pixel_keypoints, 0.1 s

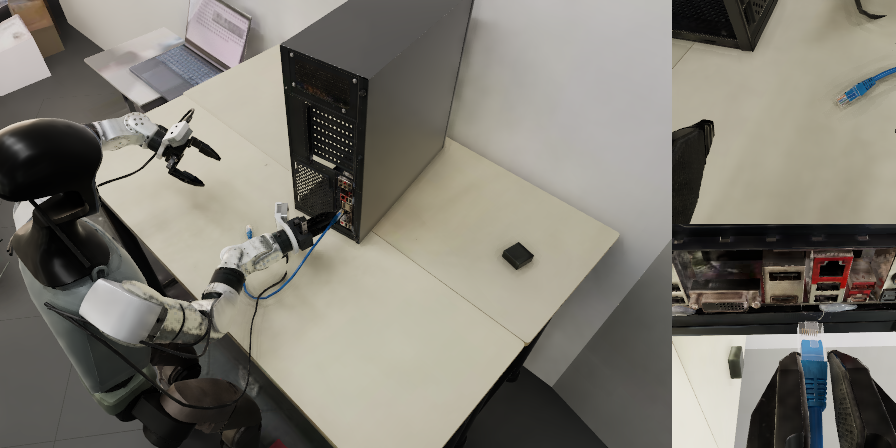R -8 -10 1060, 86 -42 30, -5 -64 -76, 11. L -286 -120 1129, 84 49 24, -30 78 -54, 75. Camera 905, 0 -66 -75

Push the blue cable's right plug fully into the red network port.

R442520500492486494491477503 L323378500362445498383395502
